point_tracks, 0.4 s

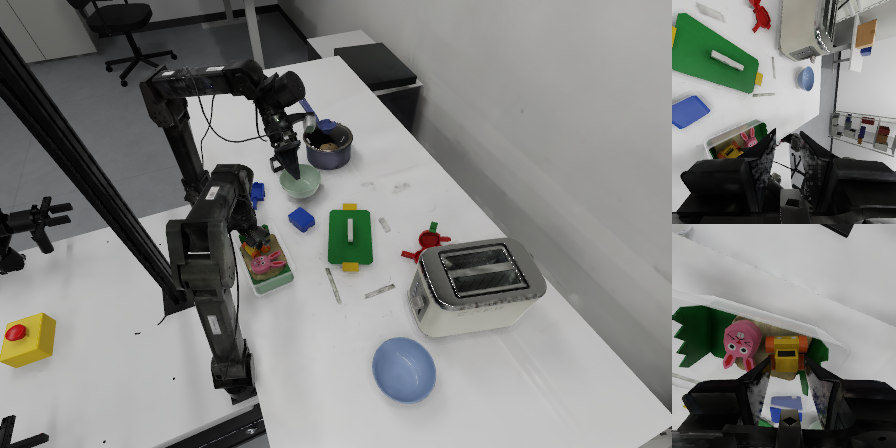R -224 48 918, 3 61 79, -70 -55 45, 41. L -94 -113 780, 35 93 11, 20 4 -98, 31. Camera 798, 0 -63 -78
0: (243.2, 213.5, 0.823)
1: (260.7, 247.9, 0.904)
2: (247.6, 235.1, 0.931)
10: (276.7, 125.9, 0.767)
11: (296.5, 174.4, 0.756)
12: (294.7, 176.6, 0.805)

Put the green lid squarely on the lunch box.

0: (239.1, 201.1, 0.787)
1: (257.8, 238.3, 0.868)
2: (244.0, 225.0, 0.896)
10: (274.2, 113.3, 0.812)
11: (294.8, 158.2, 0.802)
12: (292.7, 161.4, 0.851)
